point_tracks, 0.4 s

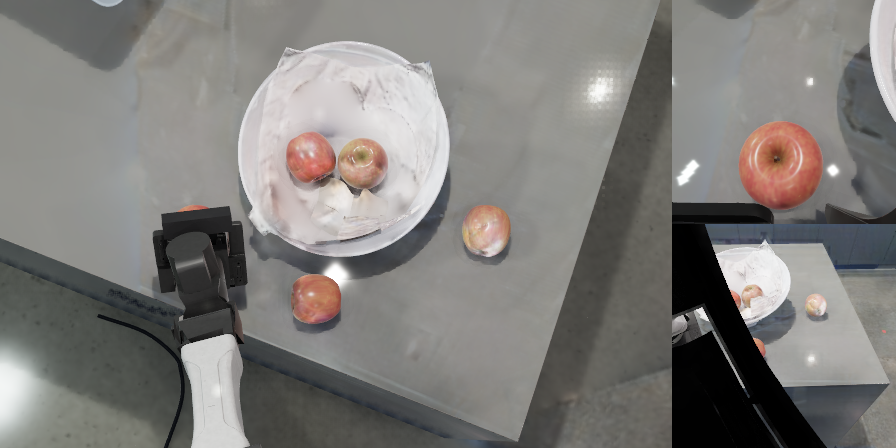R -204 53 1266, -21 -51 84, 98 -12 17, 73. Camera 1301, 0 -24 -97
0: (207.0, 306.1, 1.165)
1: (169.6, 263.3, 1.258)
2: (231.8, 255.5, 1.274)

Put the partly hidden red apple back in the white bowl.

0: (203.3, 294.7, 1.170)
1: (166.0, 250.8, 1.261)
2: (228.3, 242.9, 1.276)
